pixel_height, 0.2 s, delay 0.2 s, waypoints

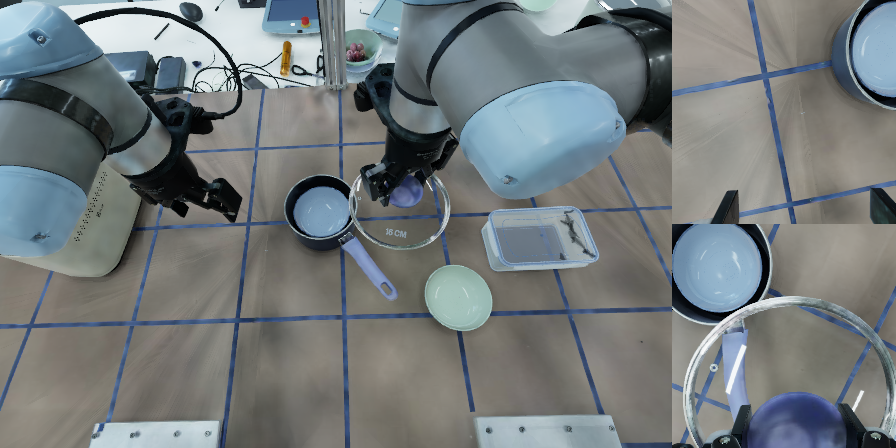R 84 428 251, 0 100 -1, 90 0 44, 62. L -239 455 229, 4 100 -1, 99 -4 -15, 87. Camera 696, -4 91 42, 100 5 0

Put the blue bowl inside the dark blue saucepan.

R379187247500500500459 L209216241500500500501
